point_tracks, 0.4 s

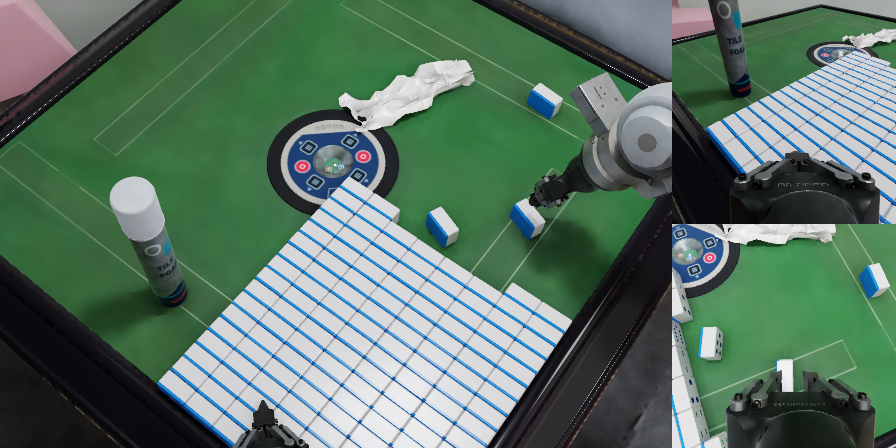R 278 -37 1089, -18 19 96, 87 -43 25, 25. L -88 219 970, -13 -39 91, 99 -15 8, 0. Camera 987, 0 -51 -86
0: (582.8, 174.9, 0.973)
1: (527.0, 204.0, 1.084)
2: (553.4, 190.1, 1.095)
10: (269.0, 471.7, 0.860)
11: (271.5, 403.8, 0.971)
12: (255.0, 406.5, 0.969)

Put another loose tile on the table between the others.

0: (585.4, 187.2, 0.972)
1: (524.1, 215.0, 1.080)
2: (557.2, 197.3, 1.095)
10: (269.0, 471.8, 0.860)
11: (271.5, 403.9, 0.971)
12: (255.0, 406.6, 0.969)
